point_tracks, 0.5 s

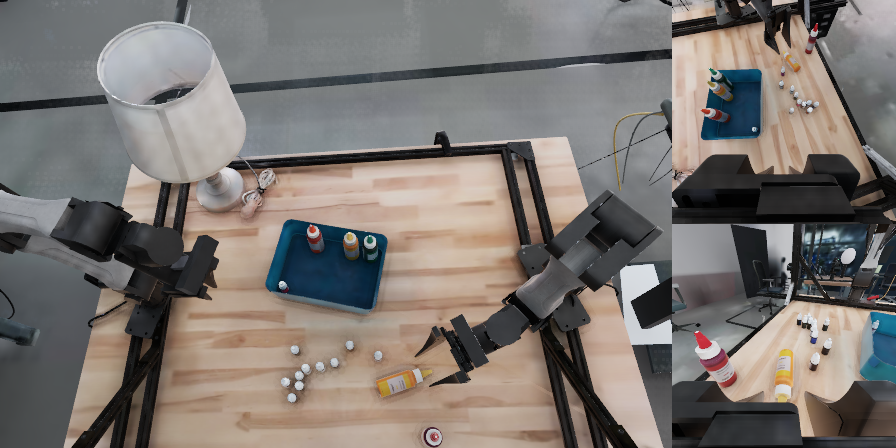R 189 301 909, -85 49 17, -38 -81 44, 61. L -243 128 834, 62 49 62, -27 87 -42, 22. Camera 1001, -9 -45 -89
0: (479.8, 343.1, 0.889)
1: (436.7, 388.1, 0.891)
2: (418.2, 350.7, 0.927)
10: (153.0, 264.2, 0.760)
11: (204.1, 301.7, 0.825)
12: (212.6, 281.0, 0.843)

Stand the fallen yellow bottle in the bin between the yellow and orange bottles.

0: (480.0, 343.9, 0.890)
1: (435.4, 387.4, 0.891)
2: (418.0, 350.0, 0.927)
10: (153.0, 264.2, 0.760)
11: (204.0, 301.7, 0.825)
12: (212.6, 281.0, 0.843)
